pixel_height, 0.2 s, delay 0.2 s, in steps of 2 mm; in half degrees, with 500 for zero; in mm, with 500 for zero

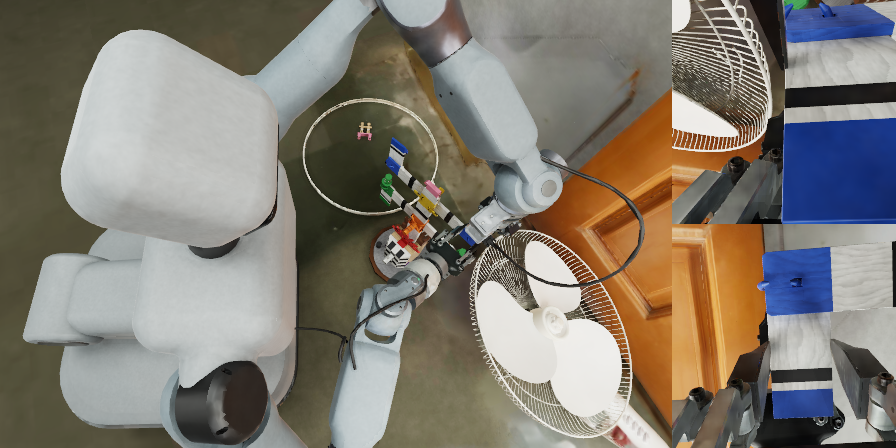R 308 804 307, 74 24 63, -65 0 76, 41. L 362 839 334, 17 98 13, -60 0 80, 13. Camera 1290, 0 93 38, 100 0 0

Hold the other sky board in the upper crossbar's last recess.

R473233243500500500459 L488226225499488501487
